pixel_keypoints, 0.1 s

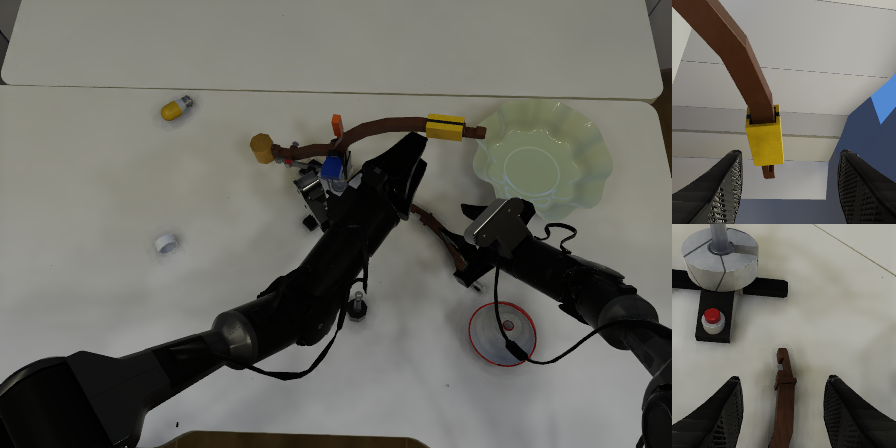R 175 -1 829, -56 -37 74, 69 -70 18, 40. L 88 -78 656, 59 -78 21, -14 -35 -93, 47. Camera 863, 0 -38 -93

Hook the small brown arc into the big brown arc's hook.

R690551522611528522638489528 L518529513572383518577429519
